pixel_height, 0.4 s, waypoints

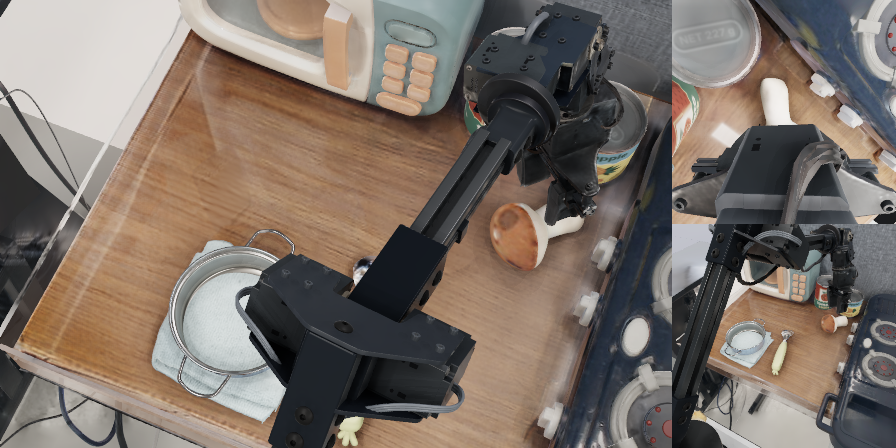R 157 702 338, 8 97 -21, 37 -23 -90, 32. Camera 770, 0 91 40, 100 0 0

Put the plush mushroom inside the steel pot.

R567189061499501500501
